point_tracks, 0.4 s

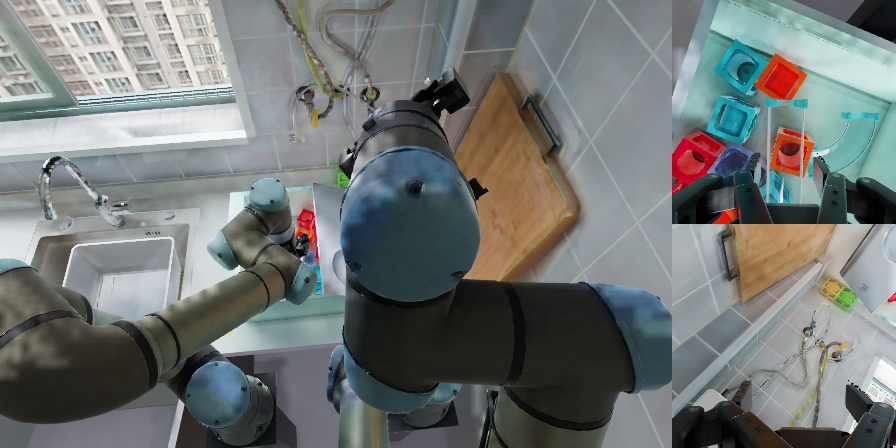R 76 -133 493, 12 -45 89, -76 53 37, 88. L -131 107 1085, 2 54 84, -91 36 -21, 53. Camera 1266, -2 -54 -84
0: (401.4, 140.2, 0.387)
1: (436.8, 84.1, 0.473)
2: (363.9, 140.6, 0.513)
10: (280.9, 241.6, 0.984)
11: (273.9, 269.6, 1.077)
12: (299.4, 259.2, 1.093)

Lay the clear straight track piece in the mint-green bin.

0: (401.5, 140.1, 0.387)
1: (436.9, 84.0, 0.474)
2: (364.0, 140.5, 0.514)
10: (270.6, 215.6, 0.889)
11: (257.2, 251.3, 0.979)
12: (298.9, 235.0, 1.001)
